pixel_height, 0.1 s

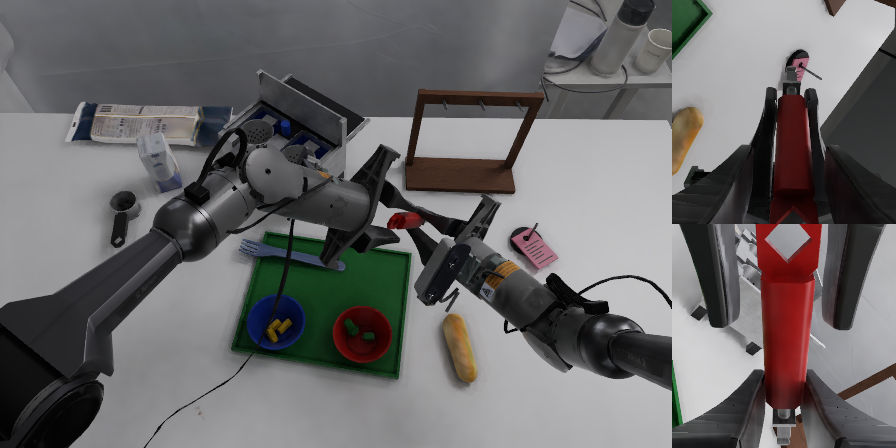R 112 574 371, -58 23 78, 46 -70 54, 19. L 77 538 351, 74 64 20, 45 -70 55, 36. Camera 722, 0 84 54, 100 0 0

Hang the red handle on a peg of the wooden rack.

R419221148500500500481 L372214205510509504501
